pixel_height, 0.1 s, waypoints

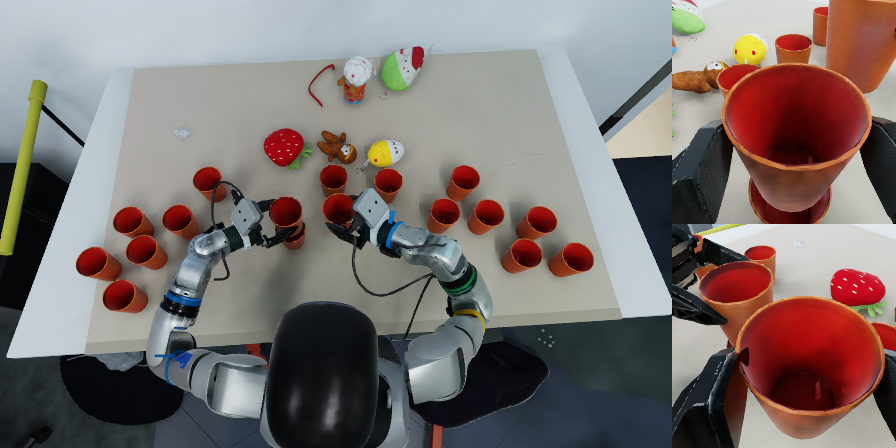R 7 689 305, -77 36 53, 57 1 82, 66. L -106 718 311, 81 27 52, 55 -1 -84, 65. Camera 872, 0 93 38, 100 0 0

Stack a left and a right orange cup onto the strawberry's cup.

R340212183500501501490 L285218146500500500490
